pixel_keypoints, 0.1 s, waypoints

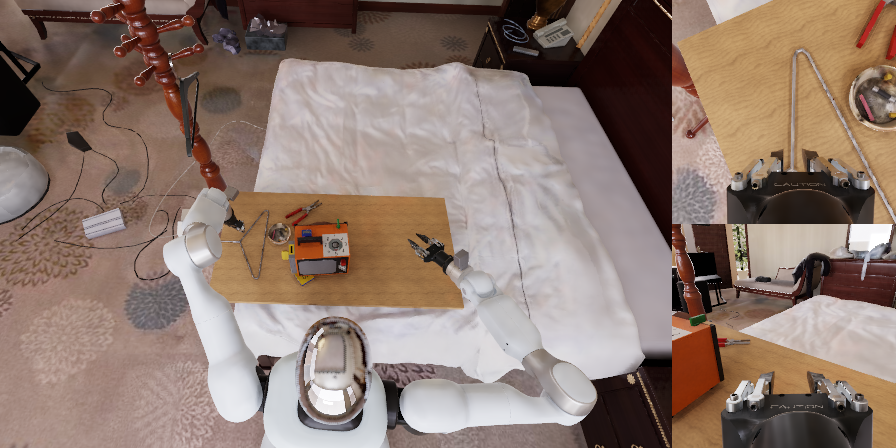R 290 52 1296, -53 -48 70, 83 -46 31, 41. L -393 25 1438, 7 34 94, 90 39 -21, 24. Camera 1411, 2 -54 -84

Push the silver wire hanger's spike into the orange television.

R601547500572526501582516498 L399494517414512514403505516
